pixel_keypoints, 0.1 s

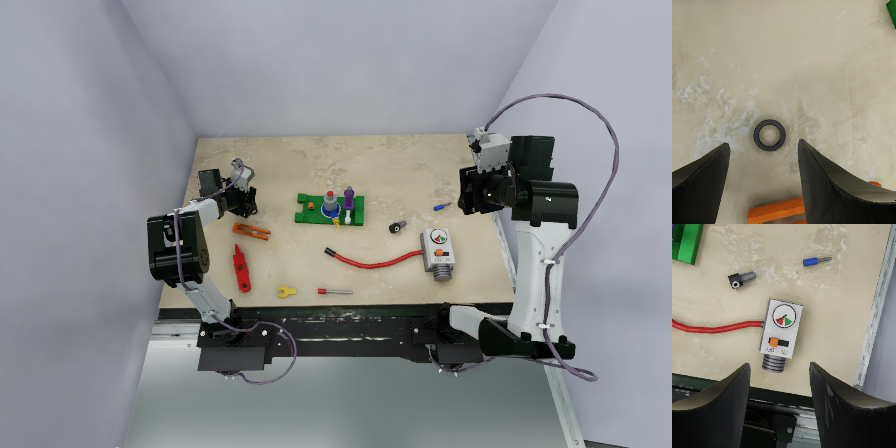R 314 -58 738, -12 -22 97, 97 -22 7, 45. L -300 -69 1082, 35 -24 91, 88 42 -23, 52. Camera 966, -1 -48 -88

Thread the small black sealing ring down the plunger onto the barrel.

R664485529615476518642463525 L392480504425477502406462504
